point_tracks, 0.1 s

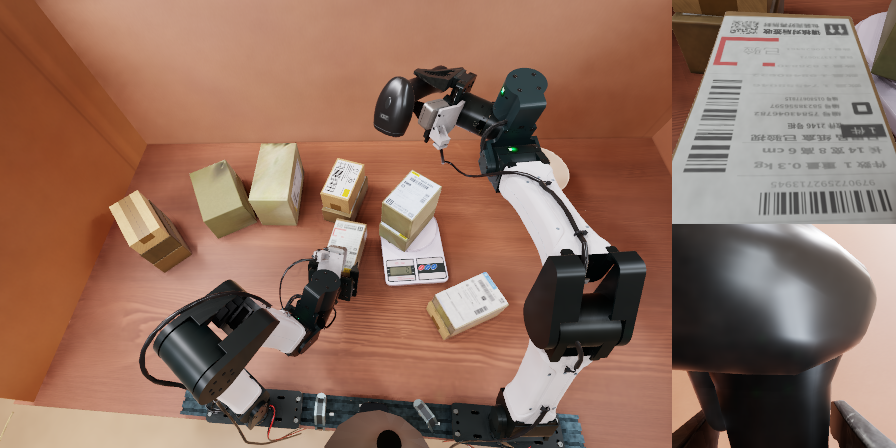R 148 -251 630, -80 -51 31, 13 -65 -75, 55. L 13 95 839, 32 -52 79, 95 20 -25, 72. Camera 822, -9 -49 -86
0: (476.2, 115.3, 0.593)
1: (410.1, 106.7, 0.658)
2: (422.3, 68.4, 0.602)
10: (324.3, 296.0, 0.744)
11: (359.2, 266.8, 0.827)
12: (323.5, 258.3, 0.850)

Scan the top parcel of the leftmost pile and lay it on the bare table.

0: (476.5, 114.4, 0.591)
1: (413.1, 96.2, 0.640)
2: (419.0, 78.0, 0.613)
10: (322.7, 301.6, 0.748)
11: (353.7, 271.7, 0.837)
12: (322.5, 264.6, 0.854)
